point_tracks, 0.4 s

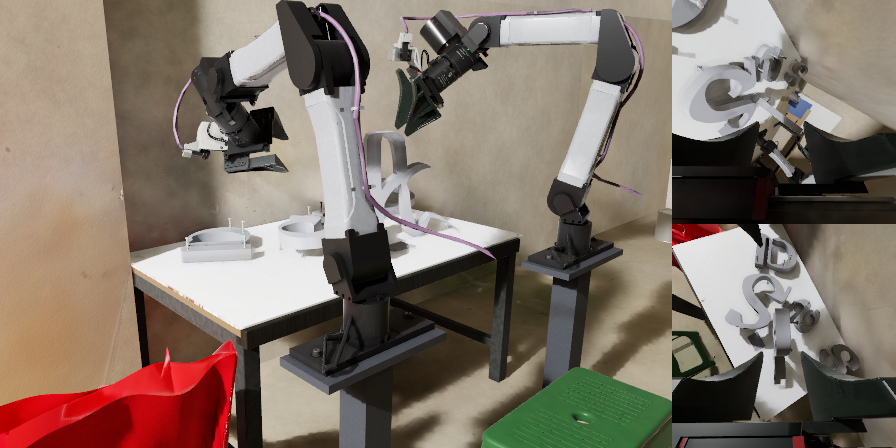R 141 -207 1266, -79 61 6, -23 -38 90, 59. L -110 -139 1198, 27 36 90, -3 -92 38, 70. Camera 378, 0 -96 -26
0: (449.4, 88.7, 1.259)
1: (409.9, 129.2, 1.231)
2: (397.5, 120.5, 1.301)
10: (256.9, 122.7, 1.090)
11: (280.2, 133.7, 1.215)
12: (280.1, 173.9, 1.180)

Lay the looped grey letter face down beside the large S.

0: (450.0, 90.4, 1.257)
1: (410.7, 131.0, 1.228)
2: (398.0, 122.3, 1.298)
10: (259.9, 123.1, 1.094)
11: (284.9, 133.3, 1.218)
12: (284.9, 173.7, 1.184)
